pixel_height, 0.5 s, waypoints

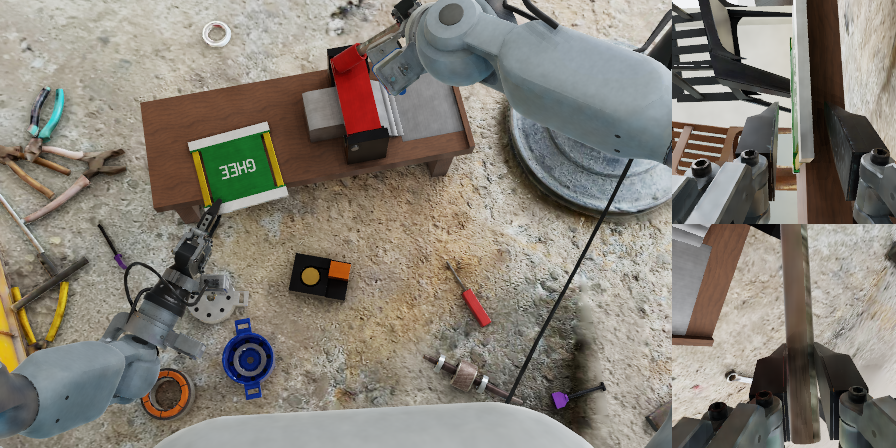R 104 872 584, -10 79 61, -58 -54 60, 15. L -196 1055 353, 43 0 90, -1 100 0, 25. Camera 1197, 0 96 29, 100 0 0

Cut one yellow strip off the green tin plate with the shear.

R405024325500500500485 L237205142500460498501
